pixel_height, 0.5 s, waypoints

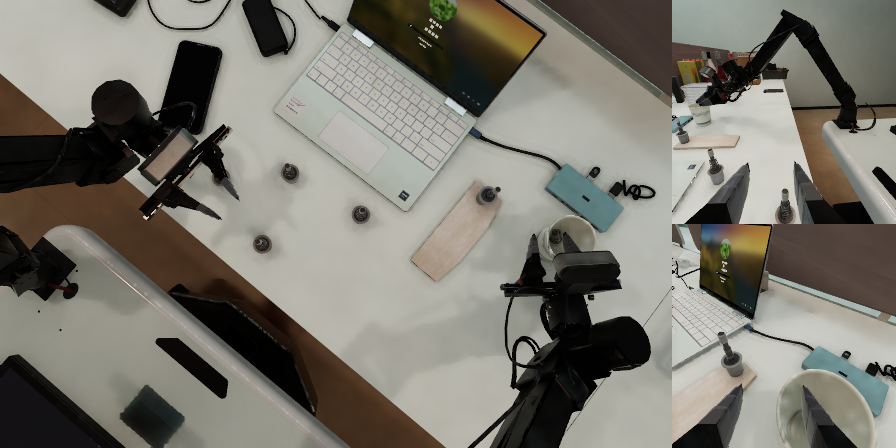R 330 785 71, -4 31 95, 100 1 4, 46. L -156 717 116, 75 0 -66, -66 0 -75, 34. Camera 889, 0 99 12, 100 0 0

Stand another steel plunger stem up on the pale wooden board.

R493247108500503499501 L216206168501502500501
